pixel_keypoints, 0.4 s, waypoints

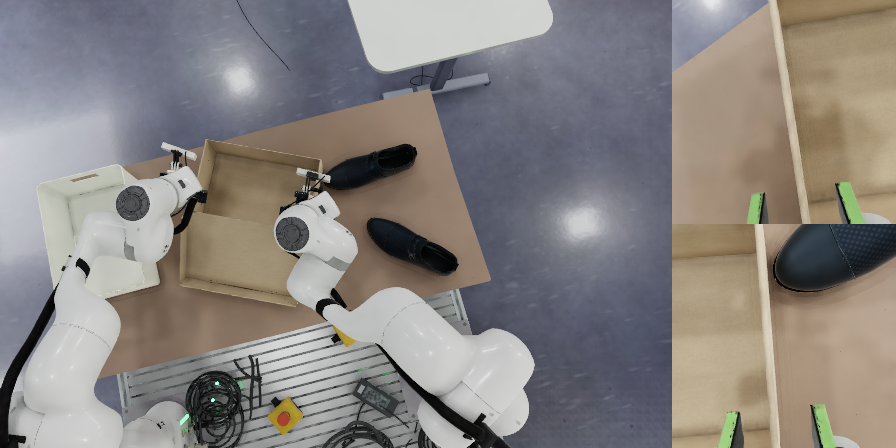R -67 -30 1322, 6 -15 99, 98 18 -3, 47. L -386 -88 1333, 5 -14 99, 98 18 -3, 48. Camera 1445, 0 -16 -99

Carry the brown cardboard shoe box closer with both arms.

R470497542467485538483490539 L347464541370460538353456537
